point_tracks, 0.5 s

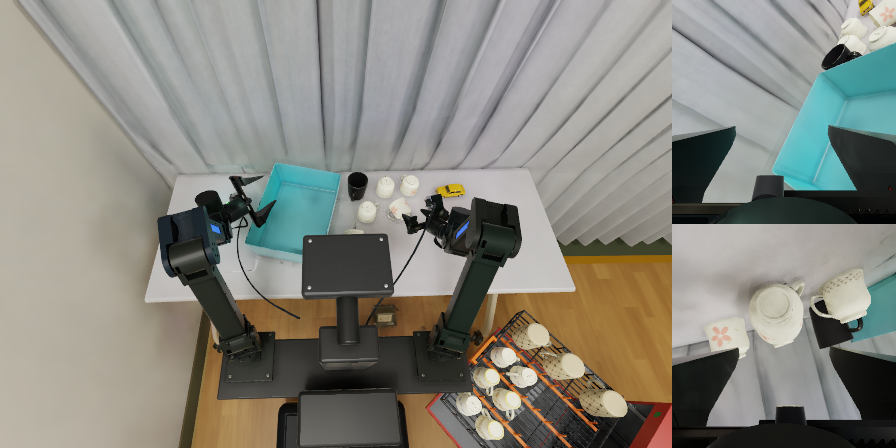R 265 -35 1049, -51 -42 75, -86 21 -46, 83. L -210 -103 946, 71 -53 46, 34 83 44, 84. Camera 993, 0 -47 -88
0: (440.3, 229.2, 0.959)
1: (424.6, 211.0, 1.073)
2: (402.1, 216.9, 1.025)
10: (234.1, 210.5, 0.890)
11: (274.9, 205.0, 0.969)
12: (260.1, 175.3, 0.923)

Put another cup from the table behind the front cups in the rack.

0: (431.3, 226.6, 0.994)
1: (417.0, 209.1, 1.108)
2: (394.8, 214.8, 1.060)
10: (234.1, 210.5, 0.890)
11: (274.9, 205.0, 0.969)
12: (260.1, 175.1, 0.923)
